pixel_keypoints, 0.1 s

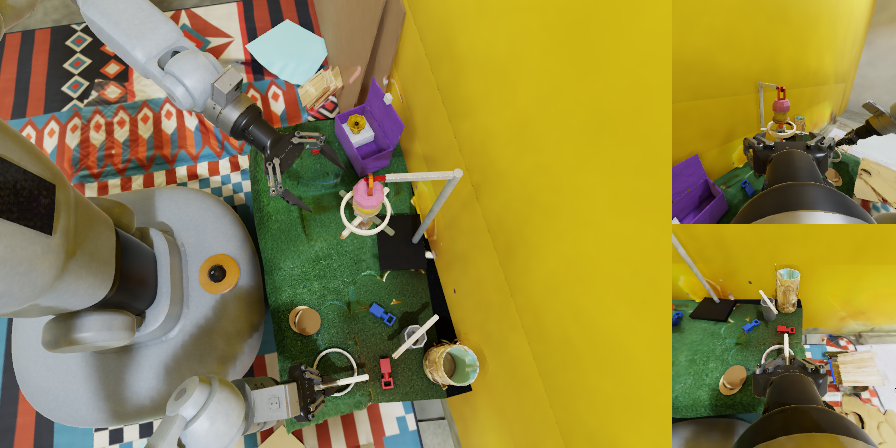R -1 309 736, 58 18 80, 18 92 -34, 9. L -12 -58 666, 77 63 7, -58 75 -31, 99. Camera 848, 0 -35 -94

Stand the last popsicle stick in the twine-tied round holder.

R473778438515731441520750445 L423417523450521504495451523
